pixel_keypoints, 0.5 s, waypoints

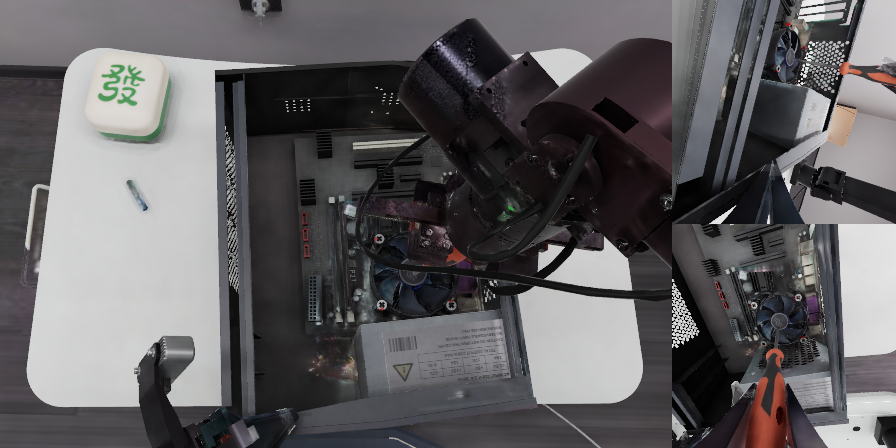R 94 20 480, -9 24 97, 99 16 5, 22. L -44 167 499, 72 -24 65, 48 -49 -72, 0. Camera 706, 1 -27 -96

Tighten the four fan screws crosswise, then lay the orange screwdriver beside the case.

R631547471578604475591573481 L316883527444793537433802534
